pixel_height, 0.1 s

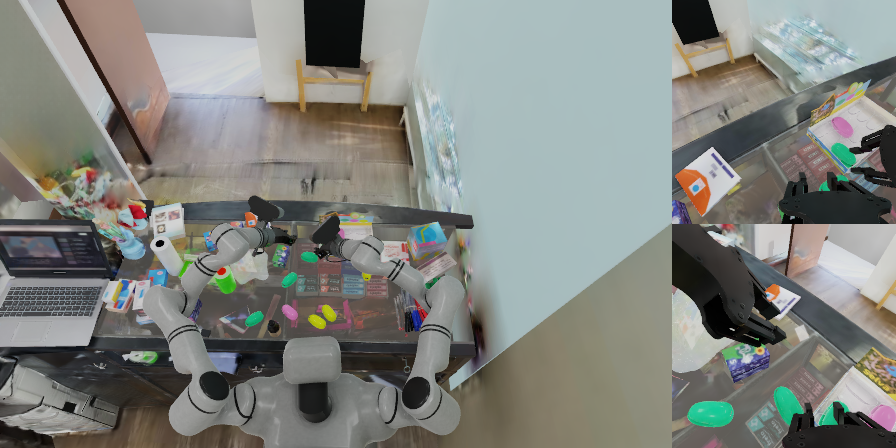R -22 1081 659, -39 77 50, 66 -15 74, 29. L -124 1020 663, 33 77 55, 85 1 -53, 30. Camera 1156, 2 82 57, 100 -3 0

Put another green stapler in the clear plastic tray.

R318248071500487499501 L286235139499509499499
